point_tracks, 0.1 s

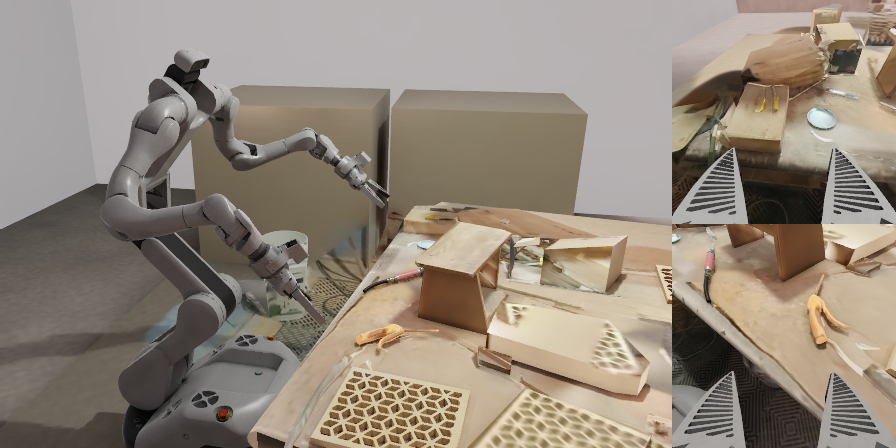R -60 238 1639, 57 68 45, 32 32 -89, 119. L 196 -95 2388, 76 64 4, -24 34 -91, 119. Base. Camera 867, 0 -94 -34
0: (288.0, 282.2, 1.584)
1: (307.6, 298.7, 1.701)
2: (322.0, 321.5, 1.577)
10: (361.9, 181.2, 2.384)
11: (381.7, 205.7, 2.325)
12: (387.3, 195.3, 2.452)
base: (0.000, 0.000, 0.000)

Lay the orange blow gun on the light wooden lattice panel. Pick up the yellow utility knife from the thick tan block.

0: (288.0, 282.2, 1.584)
1: (307.6, 298.8, 1.701)
2: (322.0, 321.5, 1.577)
10: (361.9, 181.2, 2.384)
11: (381.6, 205.8, 2.325)
12: (387.3, 195.4, 2.452)
base: (0.010, -0.001, 0.002)
